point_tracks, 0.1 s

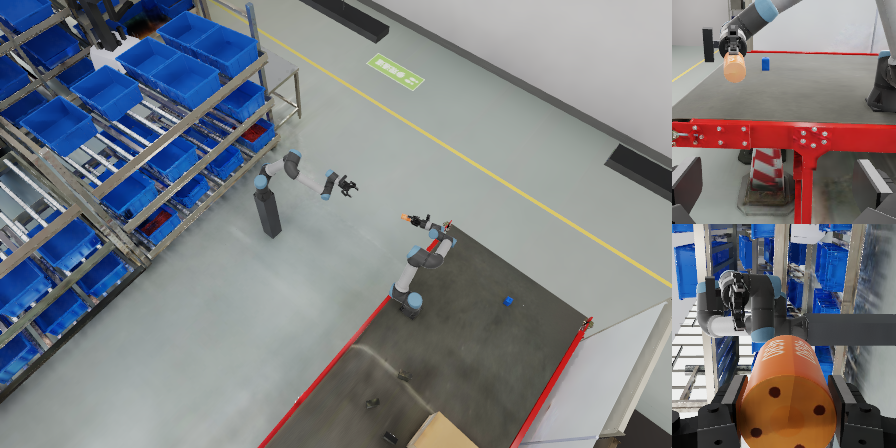R 615 -46 3619, -88 -36 32, 10 50 86, 43. L 159 -263 3678, 77 62 -15, -62 68 -39, 85. Camera 3416, 1 -48 -88
0: (422.5, 223.7, 3.582)
1: (409.2, 216.6, 3.592)
2: (408.9, 220.5, 3.647)
10: (343.8, 184.7, 3.697)
11: (350.9, 197.3, 3.658)
12: (358.3, 189.3, 3.699)

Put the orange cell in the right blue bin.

0: (410.2, 217.0, 3.609)
1: (397.6, 210.0, 3.615)
2: (397.1, 211.2, 3.637)
10: (343.8, 184.7, 3.697)
11: (350.9, 197.3, 3.658)
12: (358.3, 189.3, 3.698)
